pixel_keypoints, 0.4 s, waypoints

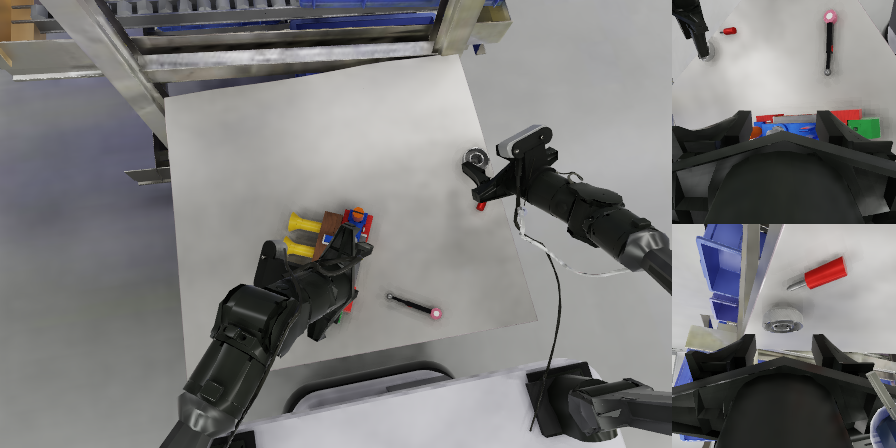R 267 -114 764, -40 -46 79, -87 47 -17, 61. L 29 68 612, 46 -12 88, -28 92 27, 59. Camera 750, 1 -27 -96

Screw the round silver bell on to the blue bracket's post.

R705441482671384481635412484 L475586507528601483526519506
